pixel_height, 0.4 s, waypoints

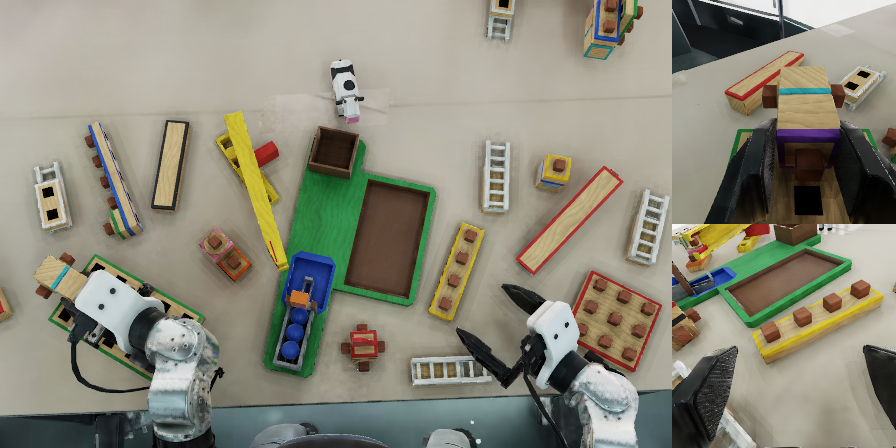R 184 890 170, -69 31 66, 72 19 66, 82. L -304 847 192, -85 27 46, 49 5 87, 31. Camera 928, 0 95 31, 100 0 0

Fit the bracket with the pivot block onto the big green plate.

R486313038500500500501 L098286078506489502469
